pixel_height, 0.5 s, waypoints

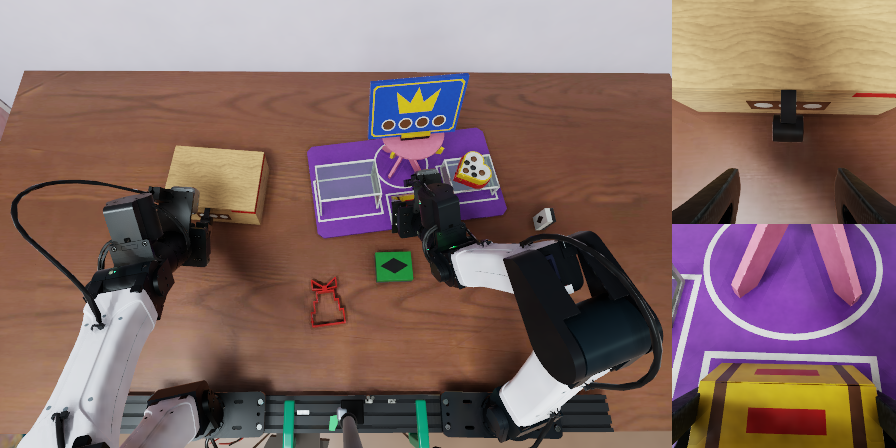R 166 768 337, -13 67 73, 99 2 16, 72. L -249 680 241, 4 80 60, 100 0 -8, 45. Camera 793, 1 94 35, 100 -1 0

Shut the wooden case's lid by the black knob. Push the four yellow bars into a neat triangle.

R412203027500500500519 L195230114500500500501
